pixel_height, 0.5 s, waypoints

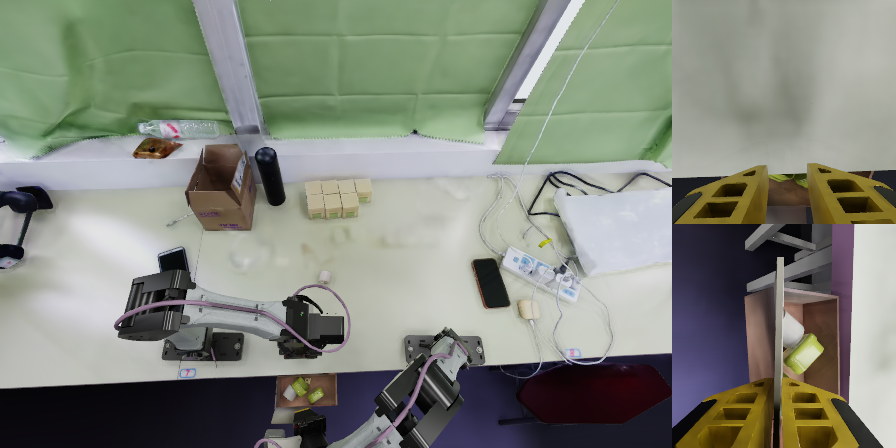R -72 946 -17, -37 76 53, -3 -59 81, 4. L -73 917 129, 0 99 -10, 100 0 4, 22. Camera 967, 1 88 47, 100 -1 0

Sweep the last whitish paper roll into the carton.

R301418021500500501496 L315291062489505501501
